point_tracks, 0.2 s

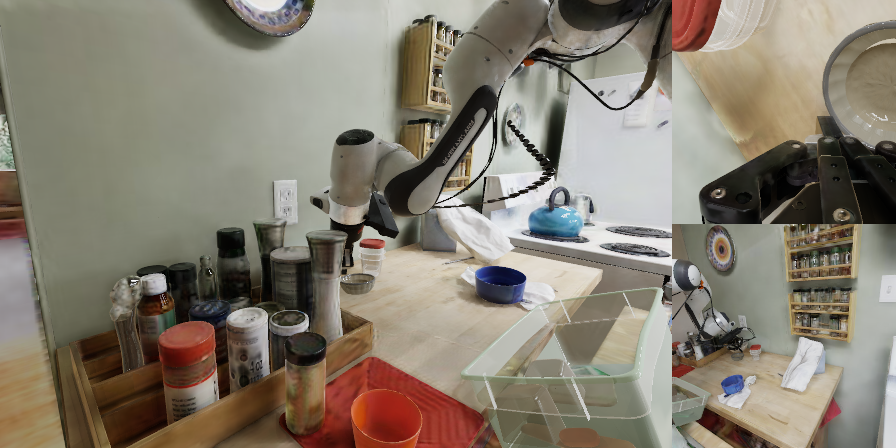R 16 113 805, -6 80 59, 9 60 -80, 0. Camera 310, 1 -98 -19
0: (346.1, 231.6, 0.734)
1: (342.1, 267.1, 0.813)
2: (342.9, 272.8, 0.797)

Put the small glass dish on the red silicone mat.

0: (350.7, 218.8, 0.696)
1: (347.3, 253.3, 0.786)
2: (348.7, 266.9, 0.749)
